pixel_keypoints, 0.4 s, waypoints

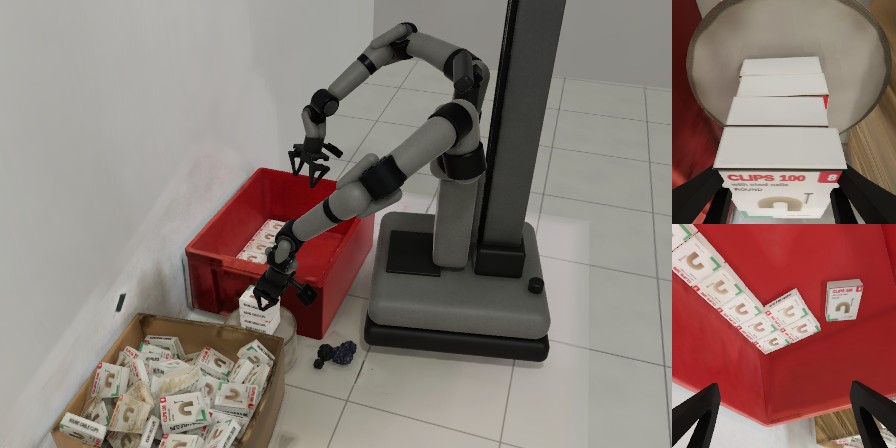R -94 -136 2031, -26 89 38, 60 46 -65, 83. L -175 196 1748, -31 70 65, -39 53 -76, 56. Camera 1354, 0 -83 -56

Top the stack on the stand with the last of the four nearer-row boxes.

R478376500458421501480444498 L444569501424630499440598504
